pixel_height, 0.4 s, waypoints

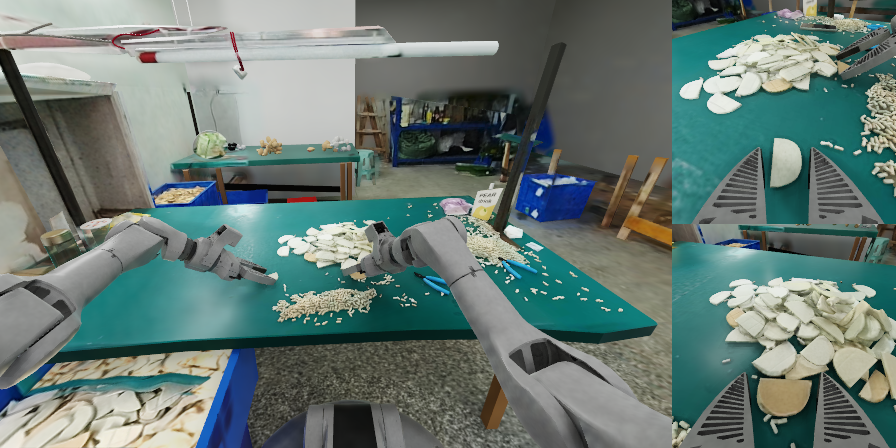R 60 499 721, -34 65 68, 89 0 45, 91. L -230 501 696, 61 66 44, 59 0 -81, 61. Base. Camera 520, -1 43 90, 100 3 0

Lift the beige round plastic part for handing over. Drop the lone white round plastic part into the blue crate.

R359268020500500500501 L267276017500500500501 B500500500
